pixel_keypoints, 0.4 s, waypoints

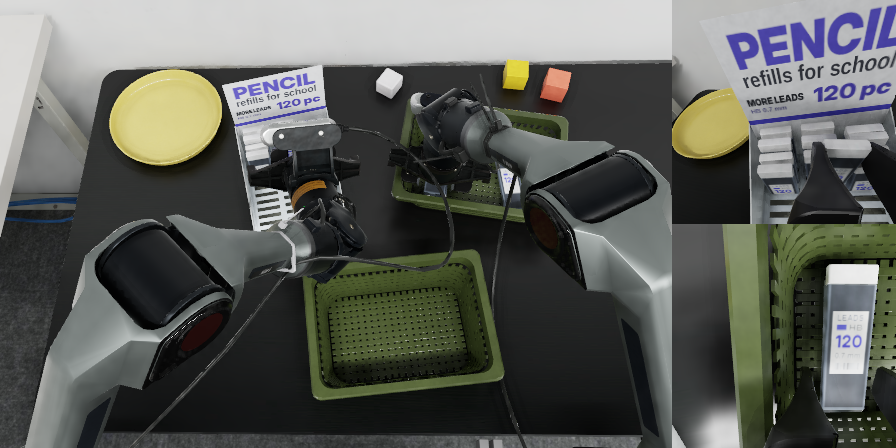R 150 -66 932, 6 24 97, 98 19 -11, 48. L -55 -112 843, -22 -61 76, 98 -11 19, 31. Camera 847, -4 -42 -91

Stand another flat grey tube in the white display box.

R606393500584431499612439502 L470453500471376499443381504
